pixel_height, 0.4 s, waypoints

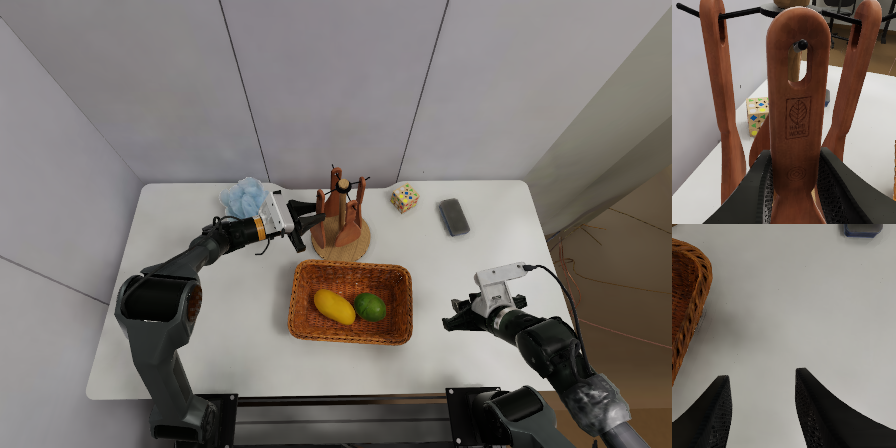R 275 715 188, -15 86 49, 96 0 29, 35. L -36 719 400, 90 20 39, 41 -4 -91, 25. Camera 915, 1 89 46, 100 -1 0

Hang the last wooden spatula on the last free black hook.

R465302200500500500499 L318212195501500502475
